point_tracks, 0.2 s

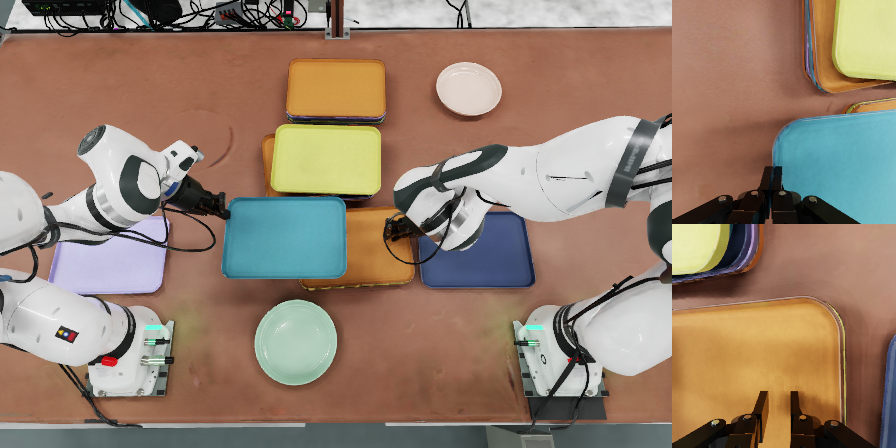R 146 32 1063, -44 32 84, 90 14 41, 22. L -276 -24 997, 44 34 83, 90 -17 -40, 4. Camera 1043, -1 -36 -93
0: (419.0, 221.2, 0.962)
1: (384.5, 235.0, 1.054)
2: (397.8, 237.1, 1.072)
10: (188.6, 194.9, 0.897)
11: (228.3, 213.4, 0.992)
12: (220.7, 215.1, 1.002)

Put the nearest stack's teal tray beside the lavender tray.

0: (419.7, 221.9, 0.967)
1: (385.4, 236.0, 1.059)
2: (398.8, 238.1, 1.076)
10: (156.8, 195.8, 0.885)
11: (199.9, 213.4, 0.981)
12: (193.7, 214.9, 0.989)
